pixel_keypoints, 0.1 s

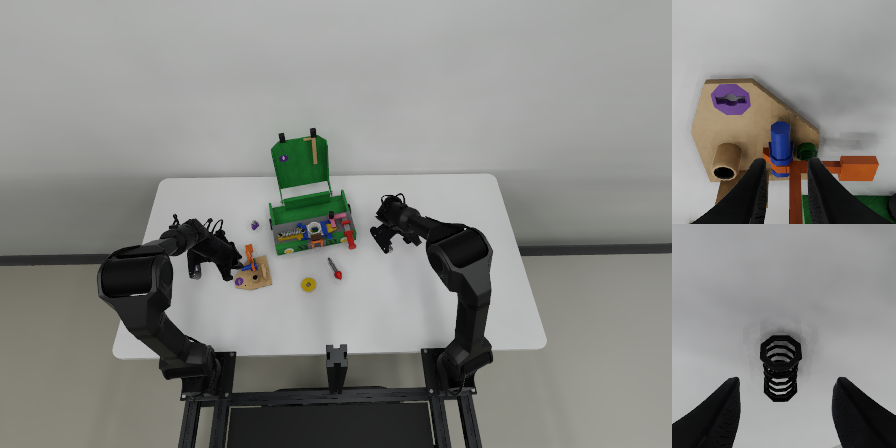R 216 17 1053, 38 22 90, -51 -76 40, 49. L -284 110 1006, 29 40 87, -28 -83 48, 19. Camera 991, 1 -50 -87

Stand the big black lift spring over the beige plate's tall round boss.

R562497506580526502564497506 L377536500401550498403564502
